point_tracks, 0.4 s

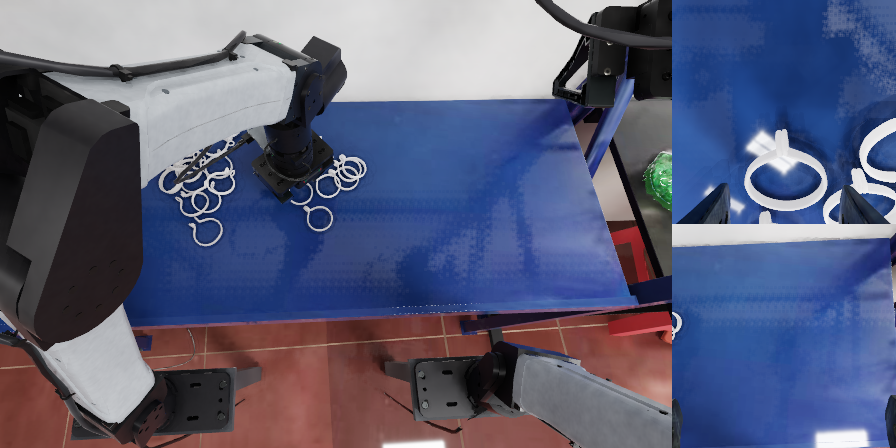R 257 -128 325, -5 -12 99, 100 -1 5, 98. L -63 -63 583, -3 35 94, 74 -63 26, 54. Camera 556, 3 -34 -94
0: (790.8, 26.4, 0.206)
1: (554.9, 82.8, 0.322)
2: (679.7, 84.4, 0.328)
10: (290.7, 144.6, 0.471)
11: (314.5, 172.1, 0.593)
12: (279.7, 199.3, 0.574)

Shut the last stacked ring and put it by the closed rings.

0: (790.9, 26.4, 0.206)
1: (554.9, 82.8, 0.322)
2: (679.7, 84.4, 0.328)
10: (306.0, 99.0, 0.406)
11: (334.6, 136.0, 0.531)
12: (285.2, 173.8, 0.507)
